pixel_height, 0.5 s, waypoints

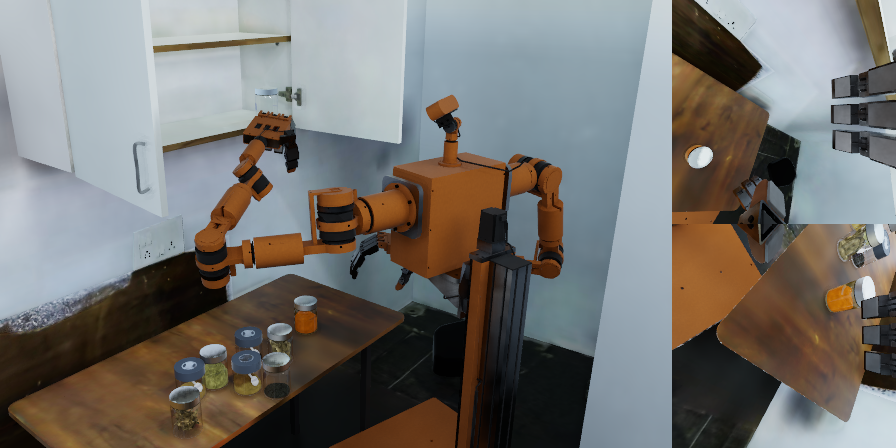R 187 964 2043, 0 98 -18, 62 -14 -77, 114, tips -129 -30 147, -223 -160 112, -204 -195 107, -176 -221 95. L -166 514 1994, 5 99 16, -55 -11 83, 89, tips -130 48 138, -181 149 125, -157 178 123, -127 200 112. Base. Head 28 33. Camera 1128, 0 34 94, 100 0 0

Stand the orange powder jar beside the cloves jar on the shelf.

R388281164500500500500t500500500i501501501m499499500r501500501 L287209441492505500499t500500500i499501500m499501500r499501500 B500500500 E499500
